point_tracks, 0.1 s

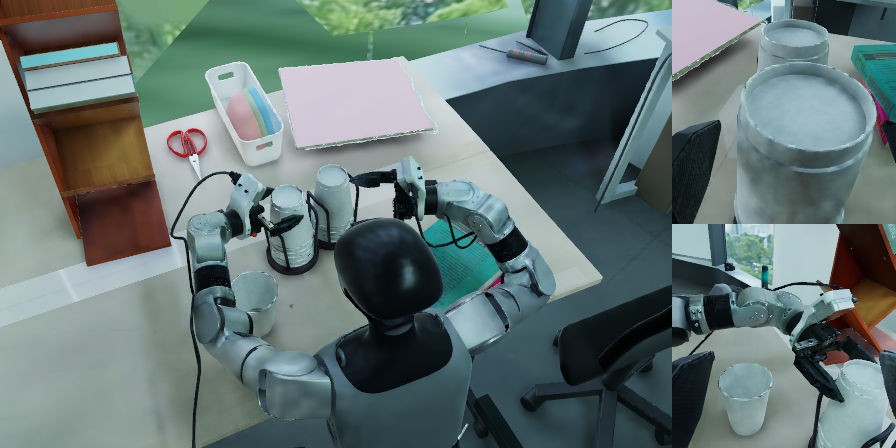R 33 -34 1110, -100 1 -1, -1 -82 57, 83. L -94 -38 1259, 76 -32 56, 63 57 -53, 83. Camera 1117, 1 -63 -77
0: (429.6, 202.2, 1.111)
1: (357.4, 229.0, 1.081)
2: (355.5, 178.5, 1.140)
10: (230.4, 224.1, 1.191)
11: (302.1, 219.6, 1.231)
12: (269.3, 188.4, 1.286)

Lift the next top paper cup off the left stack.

0: (429.6, 202.2, 1.111)
1: (357.4, 229.2, 1.080)
2: (355.5, 178.1, 1.140)
10: (234.8, 217.6, 1.189)
11: (306.7, 213.1, 1.228)
12: (273.8, 180.7, 1.281)
